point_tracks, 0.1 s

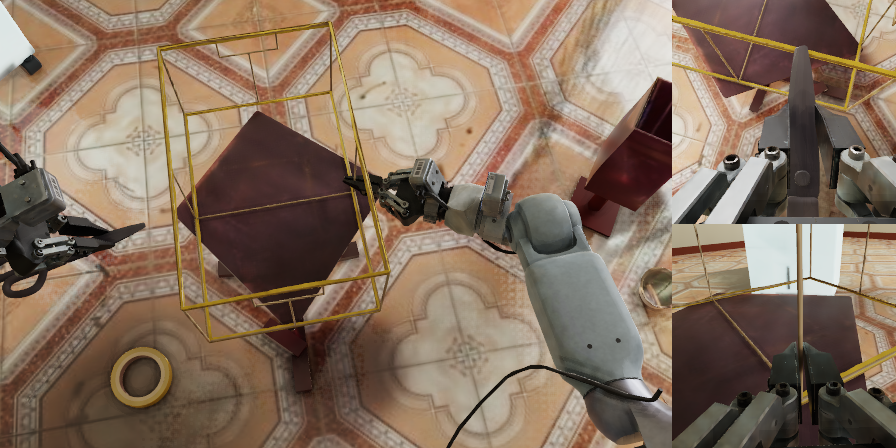R 21 -67 973, -92 -25 29, 35 -86 37, 5. L -267 17 722, 52 10 85, 45 82 -37, 16. Camera 1186, 0 -40 -92
0: (424.3, 198.8, 0.938)
1: (347.0, 187.5, 0.969)
2: (352.5, 173.9, 0.978)
10: (2.7, 229.8, 0.620)
11: (108.8, 252.0, 0.715)
12: (99.1, 226.2, 0.728)

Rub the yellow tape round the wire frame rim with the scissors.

0: (424.9, 201.1, 0.942)
1: (348.8, 189.1, 0.976)
2: (353.1, 178.4, 0.983)
10: (3.6, 224.3, 0.612)
11: (108.2, 243.7, 0.710)
12: (103.3, 229.0, 0.717)
